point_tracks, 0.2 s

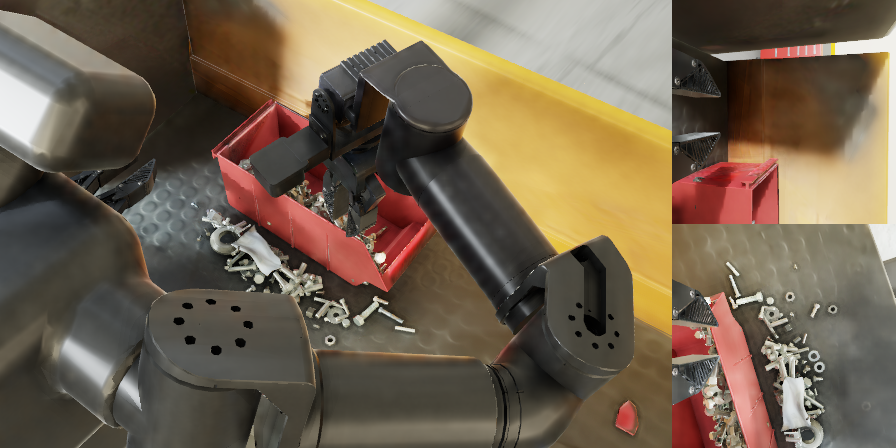R 15 -7 1057, -4 55 84, -59 -69 42, 26. L -279 -86 1184, 59 -57 58, 81 48 -34, 33. Camera 1012, 0 -58 -81
0: (352.8, 161.3, 0.957)
1: (358.5, 231.1, 1.047)
2: (337.2, 206.6, 1.067)
10: (75.6, 210.6, 1.114)
11: (153.9, 172.4, 1.174)
12: (126.8, 155.2, 1.193)

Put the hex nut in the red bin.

0: (342.0, 215.8, 0.956)
1: (349.4, 283.2, 1.044)
2: (329.3, 257.4, 1.065)
10: (75.6, 210.6, 1.114)
11: (154.0, 172.5, 1.174)
12: (126.8, 155.2, 1.193)
